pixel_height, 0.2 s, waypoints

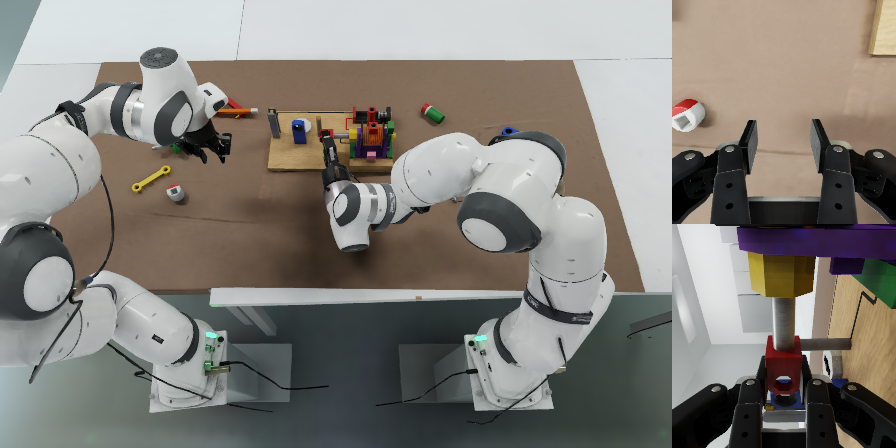R -49 955 708, -22 1 98, -1 100 -1, 27. L -339 908 611, 1 100 1, 100 -1 -2, 45. Camera 1049, -2 91 42, 100 2 0

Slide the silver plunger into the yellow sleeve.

R328138097501498499473 L214159141500500500499
